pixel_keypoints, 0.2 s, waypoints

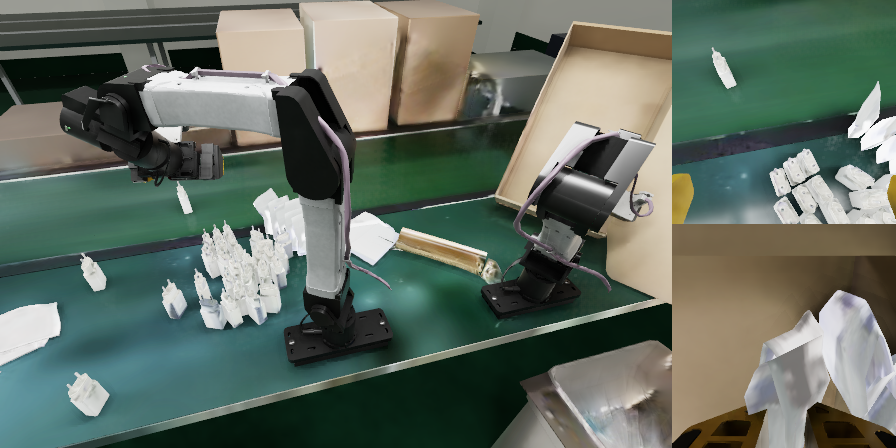R 595 -59 847, 43 14 89, -41 91 5, 14. L -284 -104 665, -4 4 100, 100 -5 4, 94. Camera 613, 0 -76 -65

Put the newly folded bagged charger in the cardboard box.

R756445501750451500741476500 L320394501381415500320420501
